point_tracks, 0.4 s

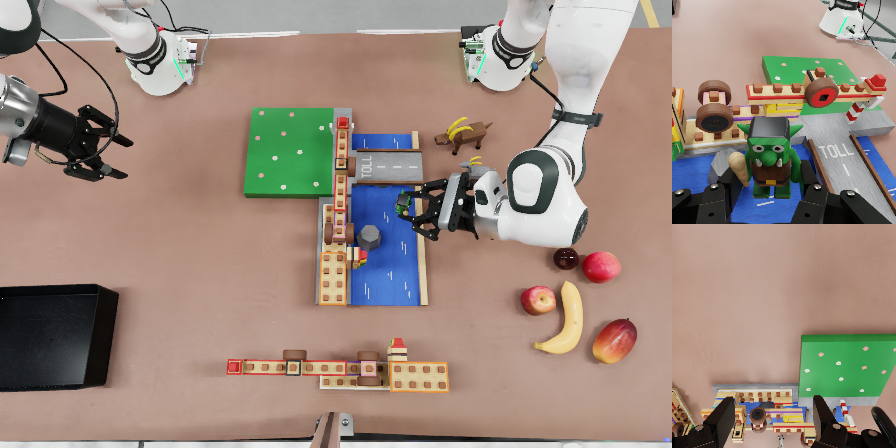R -427 -130 810, 49 28 83, 0 -95 32, 68. L 165 -42 934, -72 -13 68, 28 -95 11, 51. Camera 1047, -2 -33 -94
0: (62.1, 131.8, 0.711)
1: (121.0, 179.5, 0.796)
2: (128.3, 140.6, 0.825)
10: (454.2, 211.6, 0.853)
11: (410.6, 191.6, 0.938)
12: (402.8, 220.4, 0.930)

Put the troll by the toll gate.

0: (62.2, 131.8, 0.711)
1: (121.0, 179.4, 0.796)
2: (128.3, 140.4, 0.825)
10: (423.8, 228.1, 0.884)
11: (379.9, 215.6, 0.961)
12: (375.8, 227.0, 0.953)
